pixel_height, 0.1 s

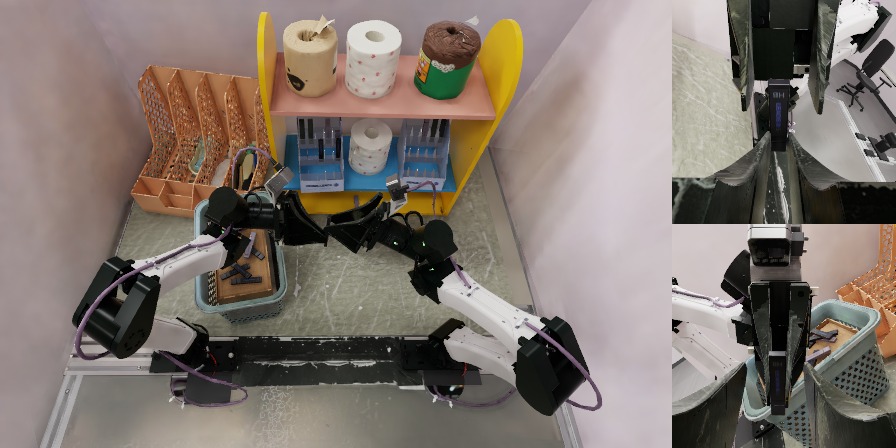R 15 636 381, -90 -27 34, 16 52 84, 46. L -8 668 369, 98 -13 -12, -17 -53 -83, 12. Camera 951, 3 86 51, 100 -3 0

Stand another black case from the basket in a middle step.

R334222316500501501500 L322235283500500500488
